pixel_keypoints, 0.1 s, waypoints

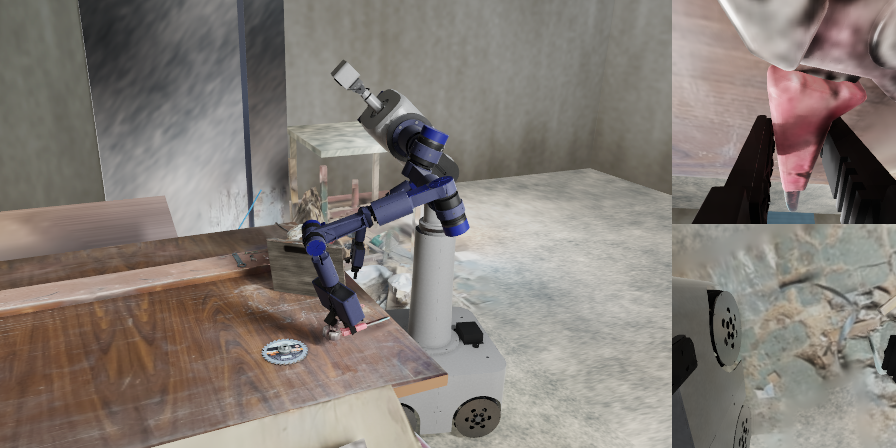R 86 234 2845, -14 94 31, -9 -33 94, 82. L 38 281 1609, 31 80 52, -56 -29 78, 19. Base. Camera 867, 0 -94 -34

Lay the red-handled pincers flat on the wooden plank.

R522538500519579500517566500 L500603499512649494516654503 B500500500
